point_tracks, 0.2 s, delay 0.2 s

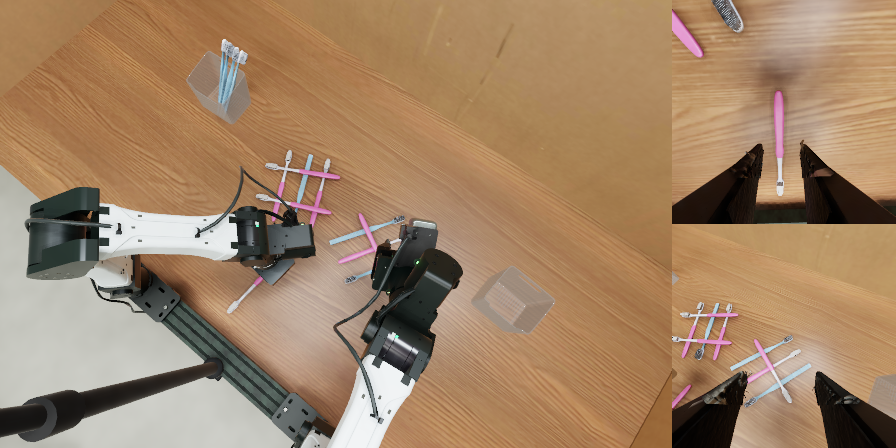R 121 44 745, 10 -50 86, 99 16 -2, 54. L -138 82 892, -1 25 97, 73 67 -17, 35. Camera 946, 1 -26 -97
0: (407.4, 291.9, 0.641)
1: (383.5, 245.4, 0.745)
2: (424.6, 252.2, 0.744)
10: (262.2, 252.2, 0.776)
11: (280.3, 271.8, 0.887)
12: (262.1, 254.0, 0.897)

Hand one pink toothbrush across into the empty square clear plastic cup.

0: (407.3, 292.0, 0.641)
1: (383.4, 245.4, 0.745)
2: (424.7, 252.2, 0.744)
10: (264.0, 254.3, 0.789)
11: (280.8, 273.2, 0.901)
12: (262.4, 255.8, 0.909)
